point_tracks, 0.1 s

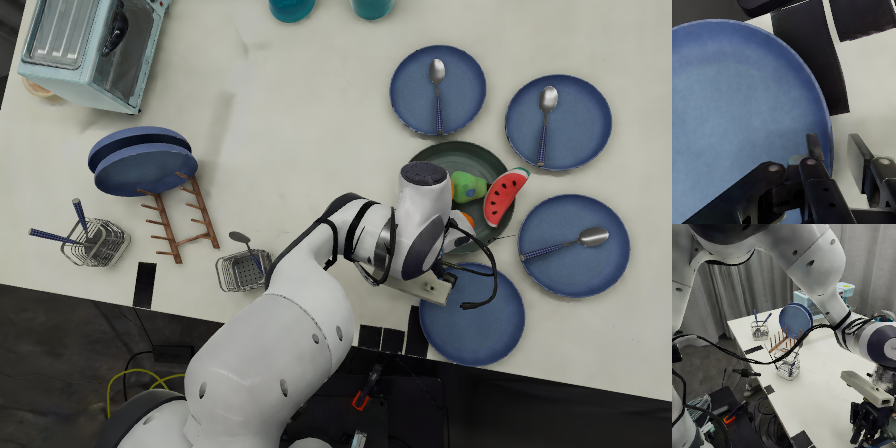R 183 145 859, 15 65 75, -87 -28 42, 23. Camera 926, -15 -12 -98
0: (422.6, 259.4, 0.769)
1: (432.1, 295.9, 0.850)
2: (412.7, 288.9, 0.868)

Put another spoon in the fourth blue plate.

0: (413.0, 244.3, 0.726)
1: (434.2, 286.0, 0.801)
2: (395.2, 272.7, 0.835)
